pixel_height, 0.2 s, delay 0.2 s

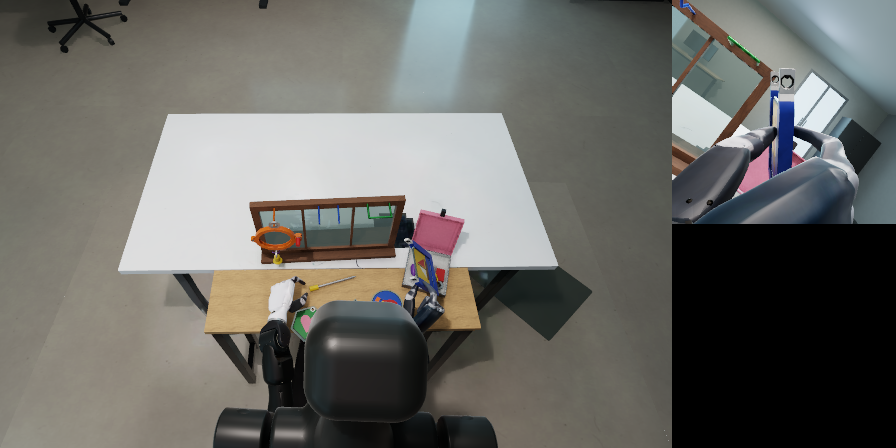R 243 982 470, -7 -32 95, 78 -60 -14, 13, tips 1 94 166, 1 131 180, -12 97 120, -32 101 120, -51 103 118. L -83 1163 530, 58 71 40, -29 -27 92, 26, tips -13 110 155, -14 160 161, 5 116 106, 20 117 104, 41 119 104. Camera 1200, 1 83 56, 100 -1 0

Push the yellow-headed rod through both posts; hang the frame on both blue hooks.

R420282218500500500487t500499500i500500500 L305290034498499500507i500500500m500500500
